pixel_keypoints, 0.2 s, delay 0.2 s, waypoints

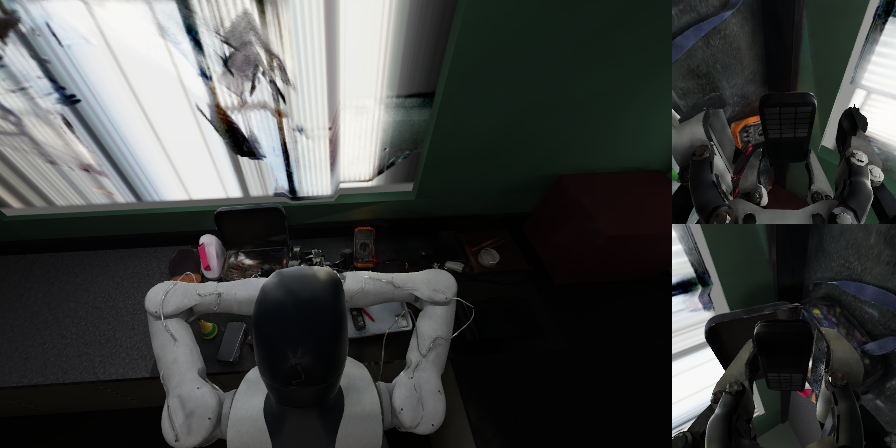R -77 124 1124, -20 -31 93, 8 94 33, 43. L -140 131 1123, 2 -33 95, -8 -94 -32, 83. Camera 1145, -1 -65 -76

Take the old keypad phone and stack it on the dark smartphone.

R484571500480545506480553494 L458574500463546511464557490
